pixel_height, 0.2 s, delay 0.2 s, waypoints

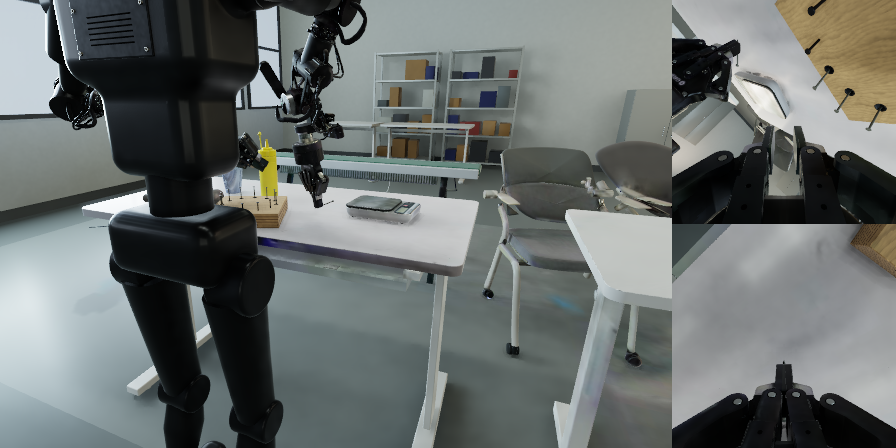R -48 265 993, 16 98 9, -50 0 86, 2. L -211 179 1090, 82 56 12, -51 61 61, 19. Camera 339, 0 31 95, 100 0 0

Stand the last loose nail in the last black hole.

R307199081514451511498 L262165160499500500501
